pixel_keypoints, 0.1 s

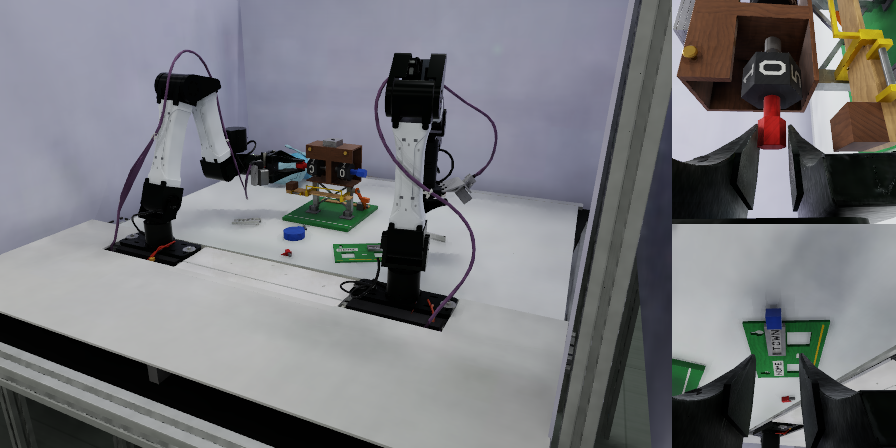R 161 -4 1246, 0 93 36, 5 36 -93, 36. L -98 -162 1486, 98 8 -18, -3 95 30, 22. Camera 513, 0 -93 -36

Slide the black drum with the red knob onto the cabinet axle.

R572423500567490503571505497 L427410497468420496468406499
